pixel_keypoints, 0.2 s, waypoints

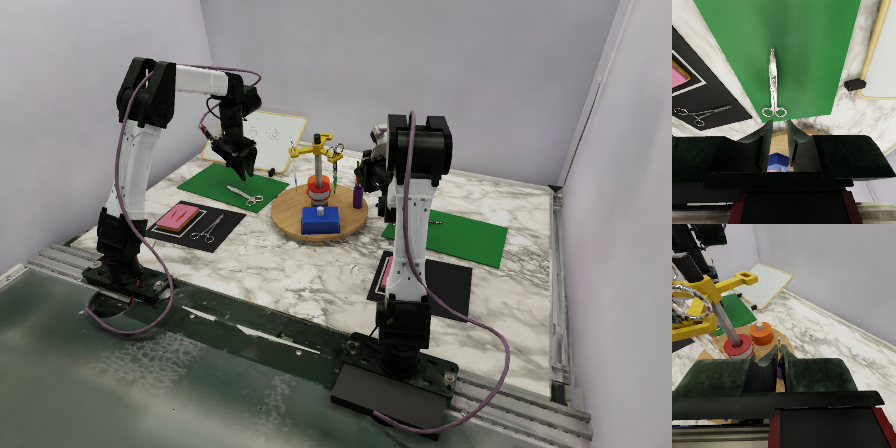R 59 -136 1080, -48 -53 70, 88 -29 38, 7. L -255 -141 1198, -7 77 63, 60 -47 64, 25. Camera 673, 0 -80 -59

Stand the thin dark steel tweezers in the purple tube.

R550465510520433513527431510 L406367500416419502403431498
